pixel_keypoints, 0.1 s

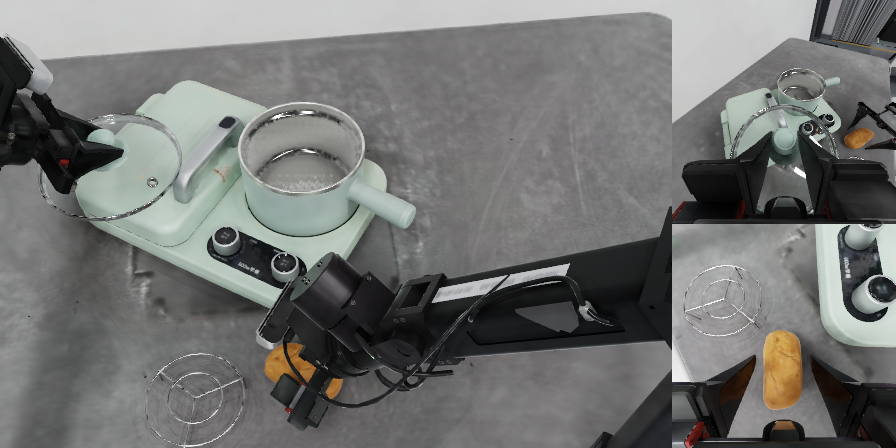R -38 164 798, -46 34 82, 45 -71 55, 71. L -248 -85 743, 66 -2 75, 60 62 -51, 30. Camera 763, 0 -61 -79

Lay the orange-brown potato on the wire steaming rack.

R517682500449760502484668498 L156368500274389511266373490
